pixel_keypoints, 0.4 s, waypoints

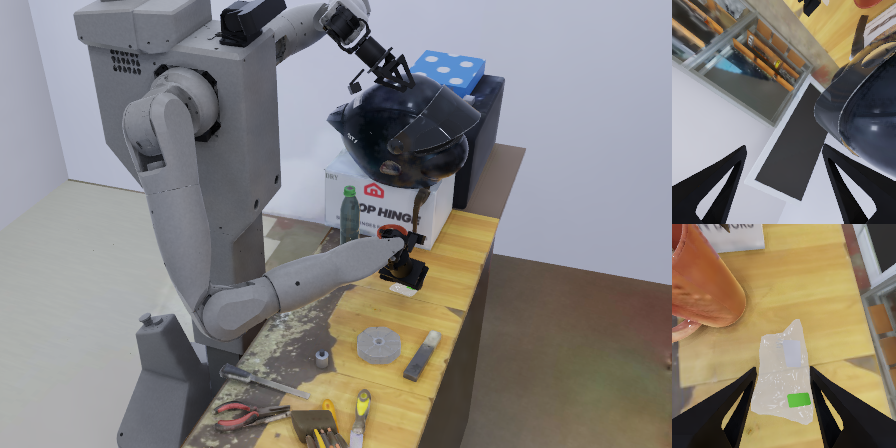R 188 151 2008, 27 46 84, 86 28 -43, 64. L 168 -333 1854, 74 66 14, -11 -9 99, 89. Camera 1308, 0 -83 -56

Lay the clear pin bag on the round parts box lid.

R564557498559579498585593500 L533243500565297502575291498
